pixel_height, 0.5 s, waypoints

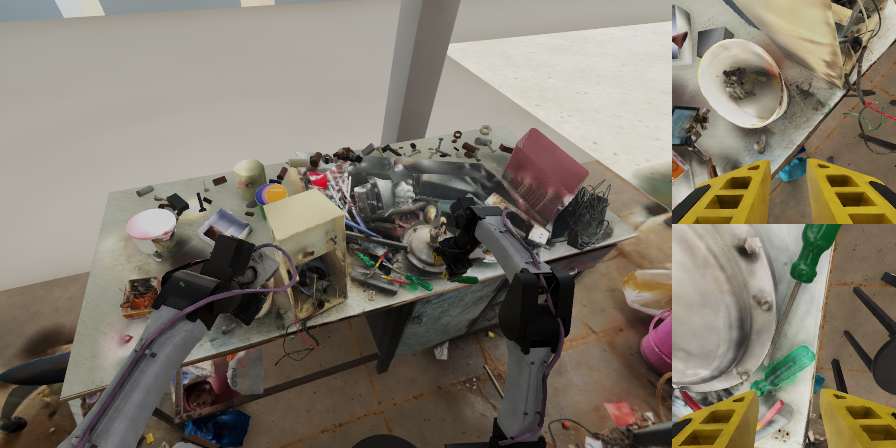R 326 764 522, -15 99 8, 33 13 -94, 37. L -174 623 345, 6 87 48, 85 21 -49, 22. Camera 856, 2 74 67, 100 -2 0

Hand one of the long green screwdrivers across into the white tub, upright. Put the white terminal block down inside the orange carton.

R477268084500541484501 L317310202508470485511
